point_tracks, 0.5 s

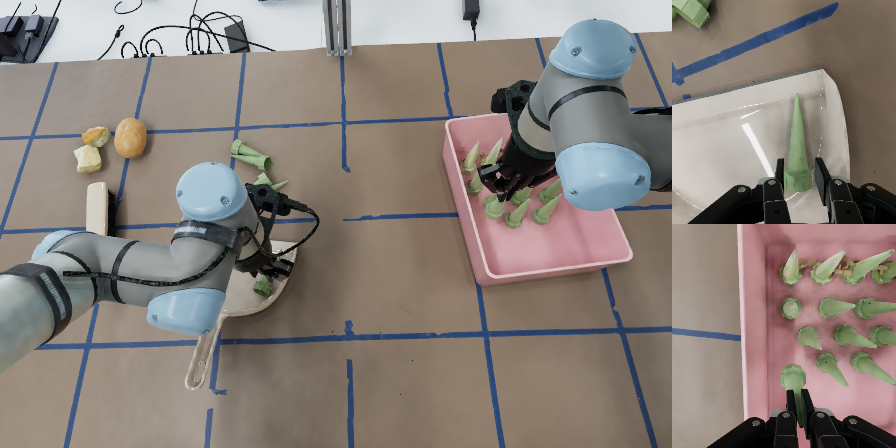R 288 -52 736, 4 42 91, 99 -13 1, 9. L -132 90 787, 5 41 91, 94 29 -18, 31. Camera 797, -5 -41 -91
0: (530.6, 153.1, 0.628)
1: (496.4, 194.3, 0.736)
2: (513.5, 192.2, 0.736)
10: (248.2, 249.3, 0.678)
11: (276.4, 277.5, 0.782)
12: (251.1, 268.9, 0.791)

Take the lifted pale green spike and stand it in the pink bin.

0: (517.4, 173.0, 0.679)
1: (488.9, 208.8, 0.787)
2: (501.6, 207.2, 0.787)
10: (252.4, 255.4, 0.704)
11: (278.2, 281.5, 0.808)
12: (255.5, 273.9, 0.817)
